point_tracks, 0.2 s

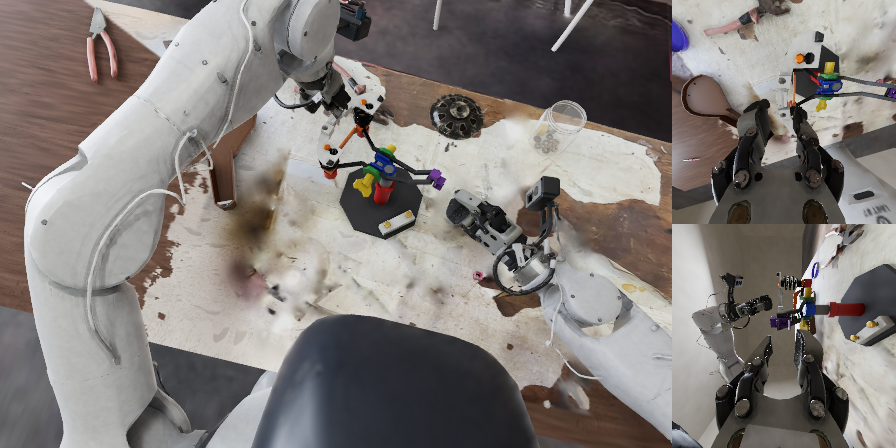R 210 -43 703, -67 -69 29, 6 33 94, 30. L -10 -204 706, 19 15 97, 82 53 -24, 29. Camera 868, 0 -32 -95
0: (512.8, 248.1, 0.669)
1: (461.1, 193.1, 0.679)
2: (454.6, 204.5, 0.727)
10: (313.5, 70.0, 0.590)
11: (341.9, 112.6, 0.700)
12: (318.8, 99.6, 0.712)

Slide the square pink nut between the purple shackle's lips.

0: (516.0, 251.7, 0.666)
1: (463.8, 196.5, 0.676)
2: (457.1, 207.9, 0.724)
10: (313.4, 70.1, 0.590)
11: (341.9, 112.6, 0.700)
12: (318.7, 99.6, 0.712)
